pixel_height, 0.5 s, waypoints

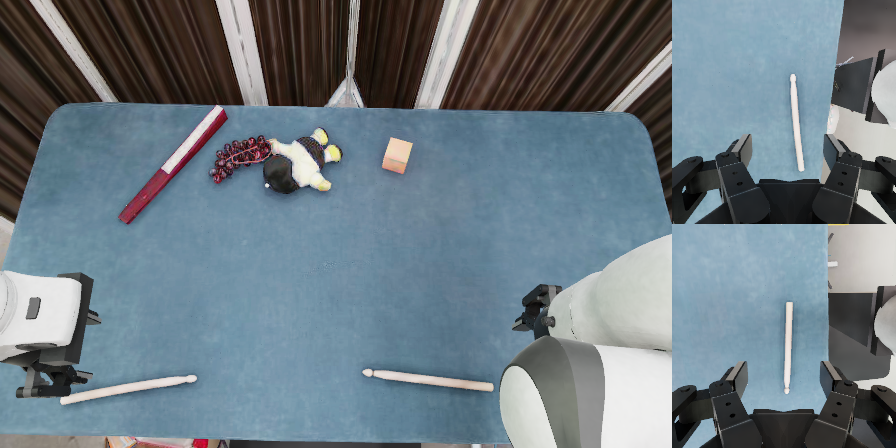R 262 606 59, -2 100 -6, -9 -6 -99, 64. L -323 614 67, 8 100 -6, 6 -6 -100, 64. Camera 880, 2 93 37, 100 -2 0

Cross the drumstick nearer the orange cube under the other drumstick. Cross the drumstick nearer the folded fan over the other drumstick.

R489381128494504510499 L062390145500490494499
